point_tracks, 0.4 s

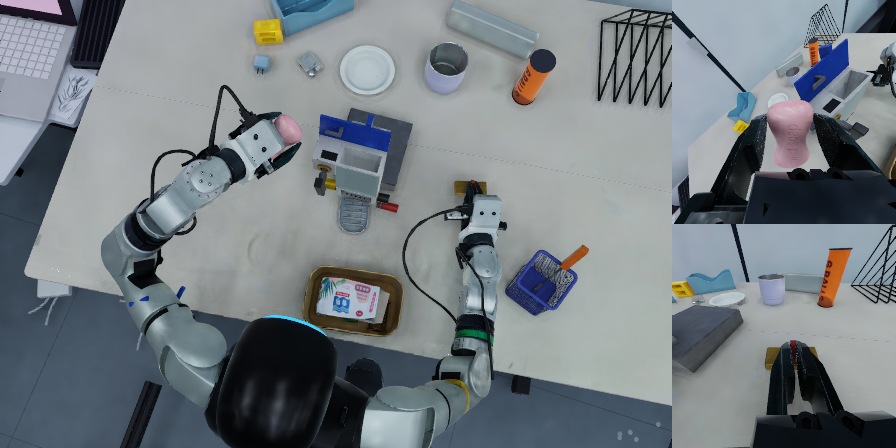R 249 -68 1140, 2 -88 48, 100 3 2, 5. L -75 -139 938, 64 -51 57, 56 82 10, 47. Camera 1130, 0 -28 -96
0: (478.6, 245.9, 1.083)
1: (465.9, 186.6, 1.140)
2: (479.7, 187.1, 1.140)
10: (226.4, 168.2, 0.869)
11: (298.5, 149.9, 0.941)
12: (272.7, 112.4, 0.934)

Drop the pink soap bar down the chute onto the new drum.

0: (478.5, 245.8, 1.083)
1: (467.3, 186.6, 1.140)
2: (478.2, 186.9, 1.140)
10: (246.6, 179.4, 0.844)
11: (314.6, 136.2, 0.897)
12: (285.7, 110.0, 0.893)
